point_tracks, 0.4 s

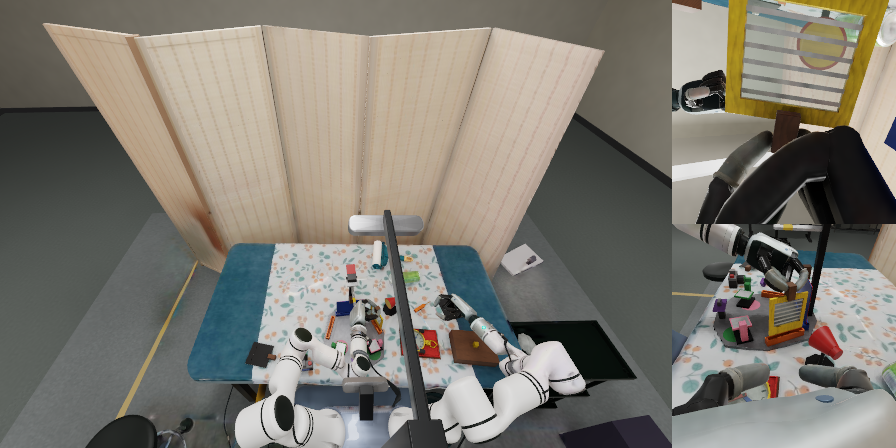R 404 344 1094, -90 26 35, 4 -76 65, 26, tips 2 95 115, -11 121 143, -15 84 77, -31 79 71, -50 84 67. L 174 354 1140, 90 -32 29, -43 -51 75, 17, tips 24 97 118, 49 113 137, 39 79 81, 55 75 68, 71 79 61. Camera 1216, -1 -70 -72
0: (468.7, 305.2, 1.052)
1: (437.9, 315.3, 1.080)
2: (435.6, 304.3, 1.109)
3: (0.002, 0.095, 0.115)
4: (-0.011, 0.121, 0.143)
5: (-0.015, 0.084, 0.077)
6: (-0.031, 0.079, 0.071)
7: (-0.050, 0.084, 0.067)
10: (352.4, 321.0, 1.105)
11: (375.4, 305.5, 1.154)
12: (380.1, 312.0, 1.127)
13: (0.024, 0.097, 0.118)
14: (0.049, 0.113, 0.137)
15: (0.039, 0.079, 0.081)
16: (0.055, 0.075, 0.068)
17: (0.071, 0.079, 0.061)

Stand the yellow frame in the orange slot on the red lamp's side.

0: (468.7, 305.2, 1.053)
1: (438.0, 315.9, 1.078)
2: (435.4, 303.7, 1.111)
10: (351.9, 322.0, 1.113)
11: (375.9, 308.5, 1.155)
12: (378.4, 312.1, 1.140)
